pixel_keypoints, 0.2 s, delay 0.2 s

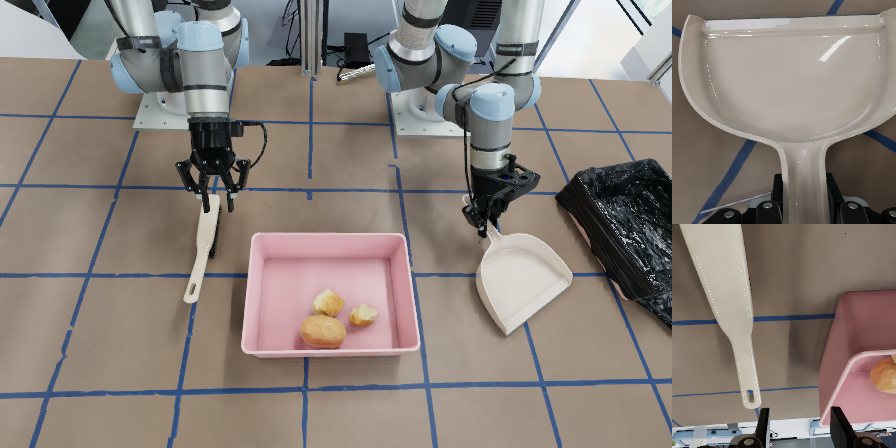R -232 -34 728, 3 97 26, 100 -3 1, 45. L 353 12 858, 20 80 56, -85 43 -31, 31. Camera 792, 6 -50 -86

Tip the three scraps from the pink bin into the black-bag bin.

R377382500367475500402474500 L652424477639502475661483484
